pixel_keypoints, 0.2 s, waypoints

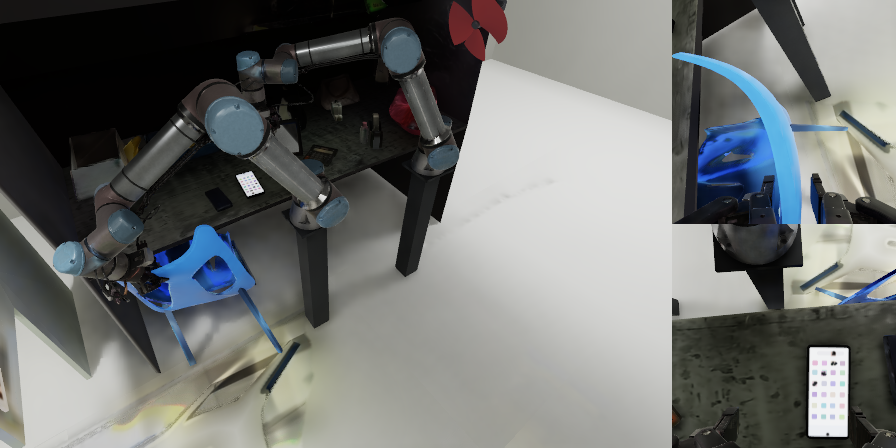R -283 -312 1365, 0 72 69, -88 33 -34, 88. L -539 157 1110, 25 26 93, 33 88 -33, 32. Camera 917, 0 -72 -69

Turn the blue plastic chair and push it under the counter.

R422335500 L303561512333578513331561509
